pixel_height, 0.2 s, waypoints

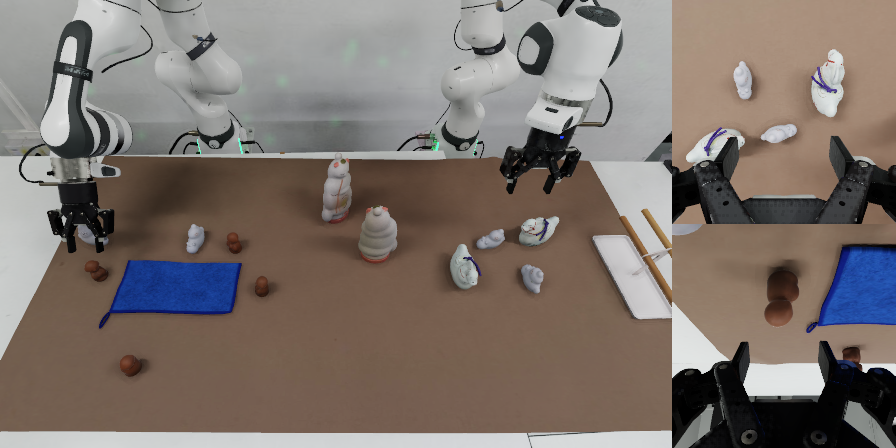R -587 777 492, 1 74 -67, 100 0 1, 63. L 428 614 549, 0 97 -25, -100 0 -1, 79. Camera 875, 1 80 60, 100 -2 0

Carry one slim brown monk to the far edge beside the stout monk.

R096262052500501500501 L528191261500500500499
